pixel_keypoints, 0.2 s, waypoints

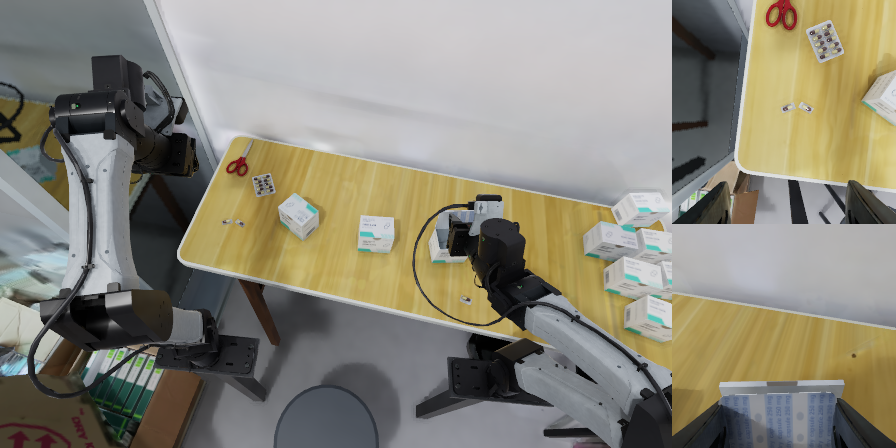R 277 -12 833, -4 -58 82, 100 -2 4, 52. L -289 -111 707, 3 7 100, 100 8 -4, 56. Camera 862, 2 -51 -86

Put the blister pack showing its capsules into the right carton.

R643549520610497518639497518 L310383500365413500323408500
